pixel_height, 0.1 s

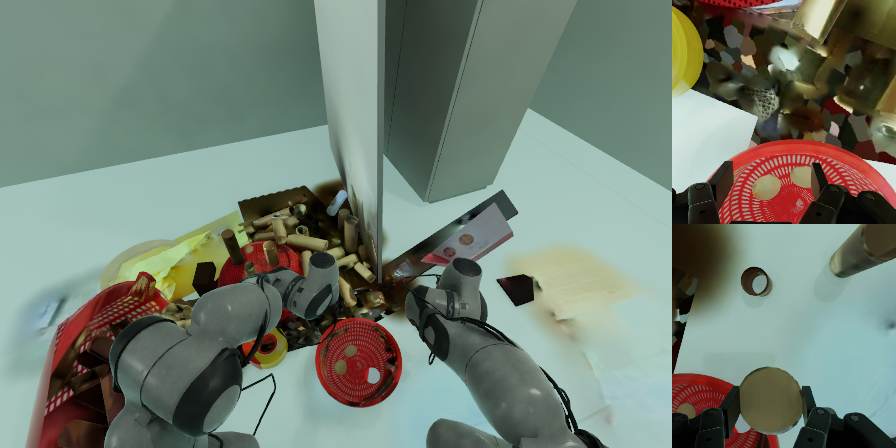R 299 968 436, -3 100 -1, 76 2 -65, 54. L -43 1024 492, 0 100 -3, 78 2 62, 68. Camera 1180, -1 73 69, 100 1 0

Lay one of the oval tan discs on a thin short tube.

R442330215501499496460 L334330134504495501500
